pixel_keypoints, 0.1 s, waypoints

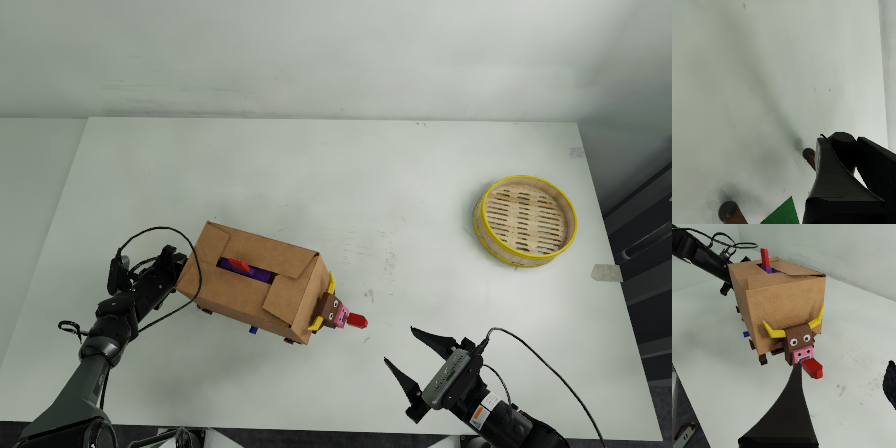R 110 199 660, -68 -43 60, 69 -66 30, 60. L -340 84 900, 12 -35 93, 36 -86 -37, 22. Camera 943, -2 -43 -91

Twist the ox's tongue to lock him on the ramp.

R631765511551714509581661504 L317599503349554508347564499
